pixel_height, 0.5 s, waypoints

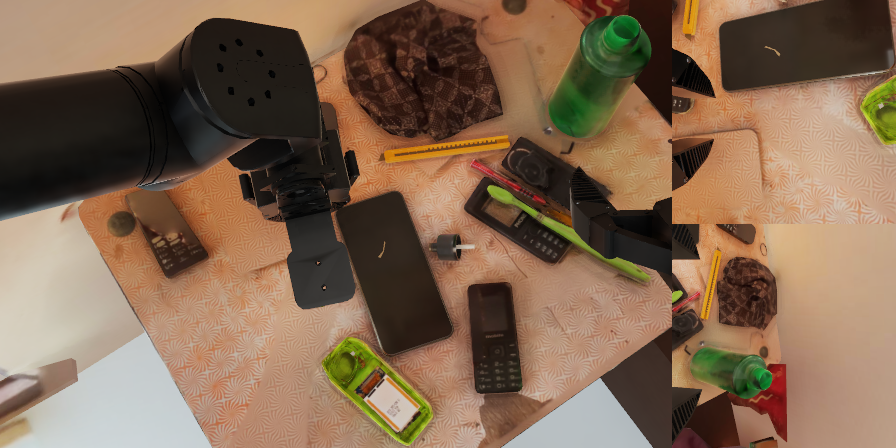R 235 626 272, -26 57 78, 94 -3 34, 94. L -30 796 288, 2 99 13, -98 4 -21, 34. Camera 850, 0 95 32, 100 0 0

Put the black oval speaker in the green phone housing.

L264121056509527506499
